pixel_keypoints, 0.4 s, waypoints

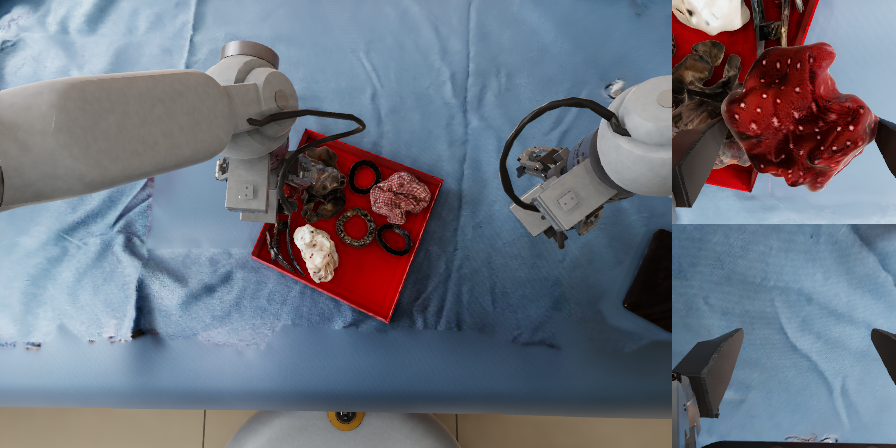R 284 -35 740, 4 12 99, -60 -79 12, 81. L -100 -58 796, -5 19 98, -100 -6 -4, 90. Camera 856, -2 -19 -98

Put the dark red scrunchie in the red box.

R750442495737511496688424496 L454436474429472476484468478
